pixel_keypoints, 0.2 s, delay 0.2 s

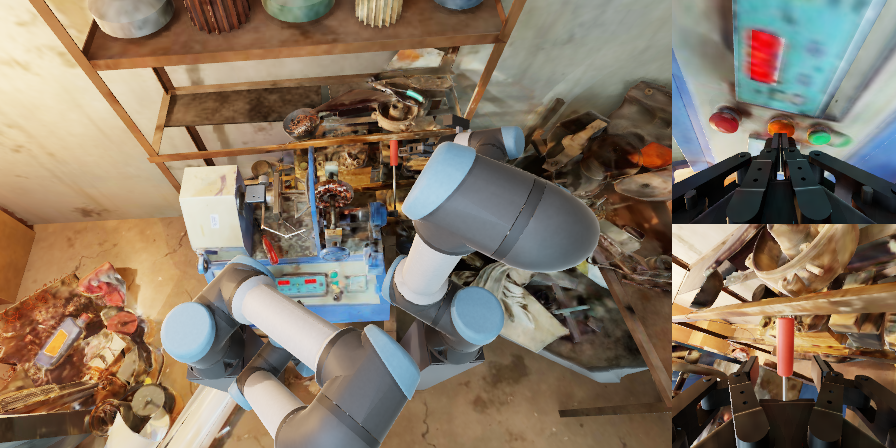R 212 -203 1079, -69 -5 72, 72 -3 69, 52. L -233 225 1177, -58 -50 64, 22 67 71, 1. Camera 1027, -1 -48 -88

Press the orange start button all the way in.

R611388500565392497581396503 L447650490431619503425604478
